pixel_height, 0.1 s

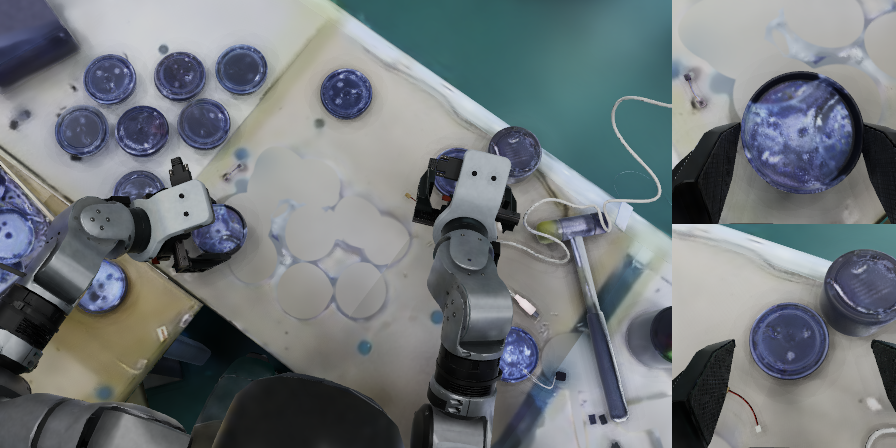R 150 914 245, 16 66 73, 97 3 -24, 78. L -137 936 192, 65 74 15, 28 -5 -96, 64. Camera 973, 0 98 21, 100 0 0

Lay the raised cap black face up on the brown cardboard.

R467185094531481502501 L250221083477501475476
